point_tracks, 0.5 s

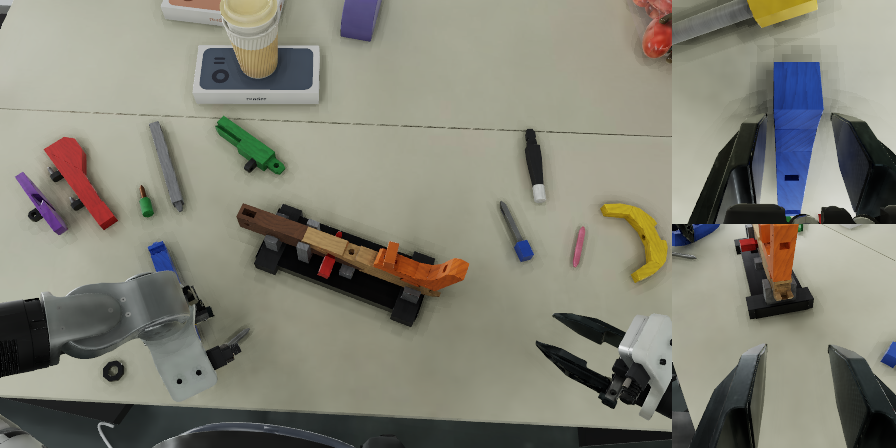R 227 115 587, -77 -37 52, 59 -73 34, 31. L -187 121 679, -10 26 96, -91 37 -20, 35. Camera 683, 0 -41 -91
0: (680.2, 395.5, 0.524)
1: (543.2, 354.5, 0.578)
2: (565.7, 314.9, 0.596)
10: (160.8, 313.5, 0.564)
11: (158.3, 334.3, 0.674)
12: (202.5, 315.4, 0.684)

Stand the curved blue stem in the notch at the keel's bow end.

0: (680.3, 395.3, 0.524)
1: (543.0, 354.8, 0.578)
2: (566.0, 314.4, 0.596)
10: (162.6, 313.6, 0.566)
11: (171.8, 329.0, 0.679)
12: (194.5, 319.2, 0.684)
